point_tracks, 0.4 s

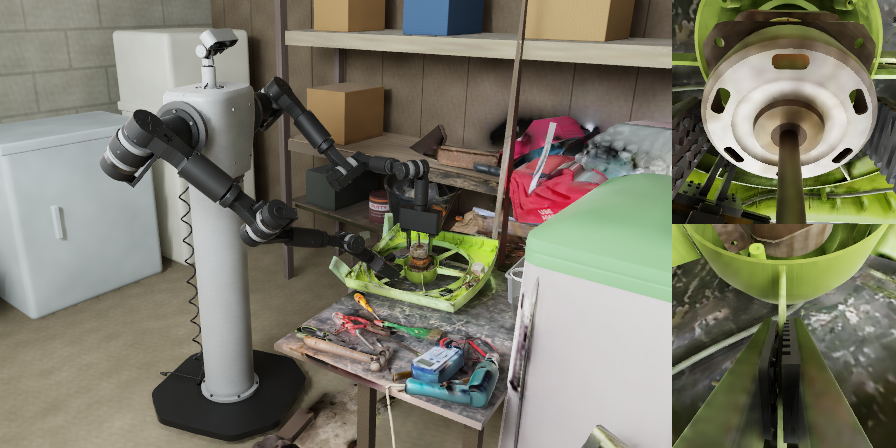R 207 175 2097, 68 44 58, 46 36 -81, 3. L 287 80 2094, 1 94 34, 85 18 -50, 70. Camera 936, 0 -94 -34
0: (373.5, 260.6, 2.027)
1: (394.2, 273.3, 2.106)
2: (397.7, 276.1, 2.088)
10: (420.6, 214.4, 2.053)
11: (431.3, 249.9, 2.071)
12: (407.4, 244.8, 2.116)

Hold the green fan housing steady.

0: (373.5, 260.6, 2.027)
1: (394.4, 273.5, 2.105)
2: (397.5, 276.0, 2.089)
10: (420.8, 217.9, 2.059)
11: (425.9, 252.0, 2.088)
12: (412.9, 249.1, 2.113)
